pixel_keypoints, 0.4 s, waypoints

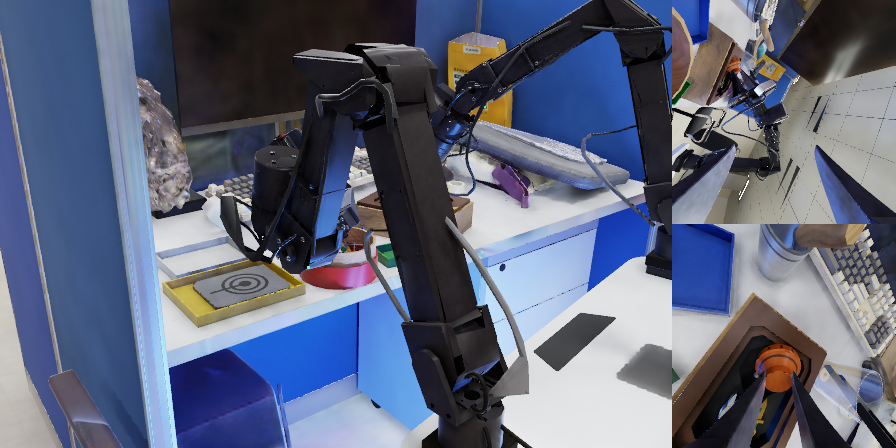R 130 -66 1218, -41 64 65, 1 -71 70, 31. L -5 -83 955, 40 -45 80, -56 -81 -18, 87. Camera 450, 0 -93 -36

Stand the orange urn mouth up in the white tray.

R605363490569435499569425482 L461468500
